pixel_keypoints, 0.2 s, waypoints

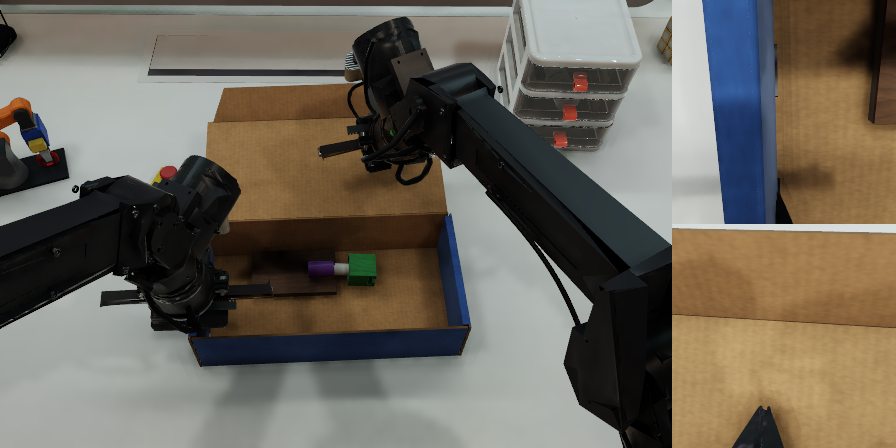R 54 -92 799, -11 2 99, 98 -17 11, 0. L -148 106 744, 0 42 91, 100 -4 2, 8. Camera 698, 0 -58 -82

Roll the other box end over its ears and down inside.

R568357494537383495553379495 L344587500376641500358643500
